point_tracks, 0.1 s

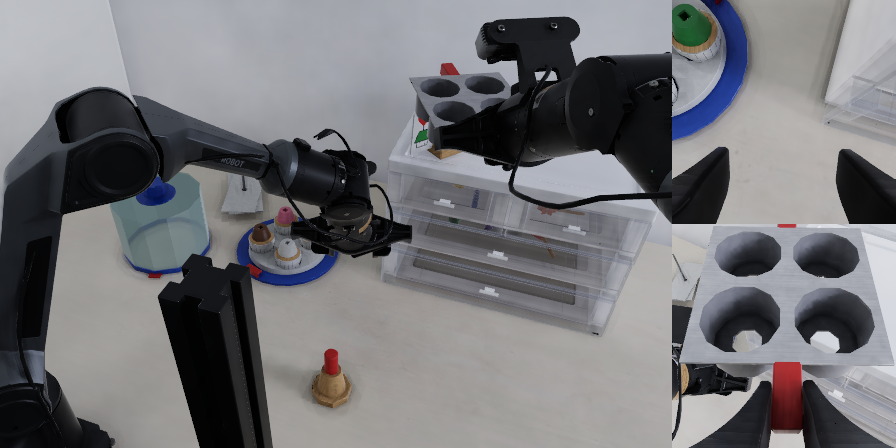R 162 -87 584, -12 -3 99, 99 -9 12, 15. L 26 35 835, 8 35 94, 100 3 -9, 56. Camera 657, 0 -78 -62
0: (551.0, 122.7, 0.465)
1: (476.9, 141.5, 0.582)
2: (509.2, 139.0, 0.586)
10: (349.1, 218.8, 0.723)
11: (379.1, 248.3, 0.832)
12: (327.9, 246.8, 0.839)

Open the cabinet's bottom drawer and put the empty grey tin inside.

0: (550.6, 126.1, 0.471)
1: (484.9, 147.6, 0.589)
2: (503.2, 146.3, 0.591)
10: (394.8, 240.0, 0.709)
11: (423.2, 262.6, 0.818)
12: (370.6, 257.8, 0.829)
